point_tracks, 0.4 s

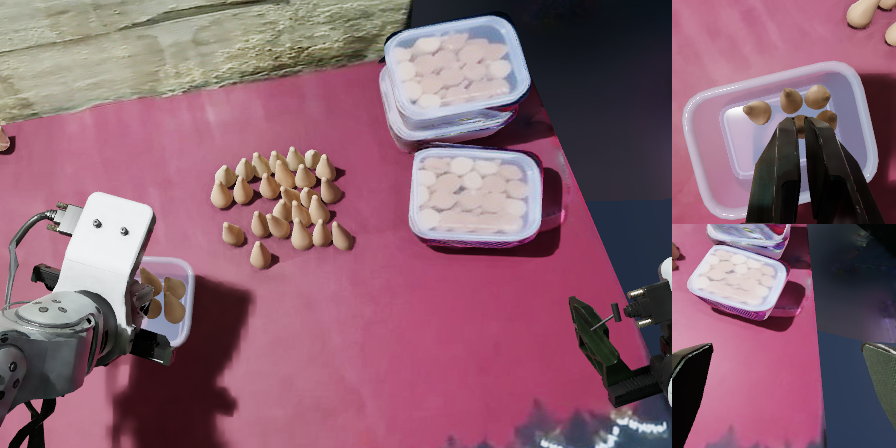R 213 48 629, -21 -50 84, 96 -25 9, 82. L -160 58 730, 16 -13 98, 96 27 -12, 5. Camera 746, 0 -37 -93
0: (738.4, 406.9, 0.528)
1: (570.0, 311.5, 0.624)
2: (704.5, 274.0, 0.633)
10: (75.5, 330.6, 0.612)
11: (154.6, 299.0, 0.728)
12: (126.0, 290.3, 0.731)

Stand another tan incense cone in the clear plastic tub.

0: (738.3, 407.1, 0.528)
1: (570.1, 311.4, 0.624)
2: (704.8, 274.0, 0.633)
10: (78.7, 332.4, 0.614)
11: (164.7, 303.7, 0.730)
12: (119.2, 289.8, 0.734)
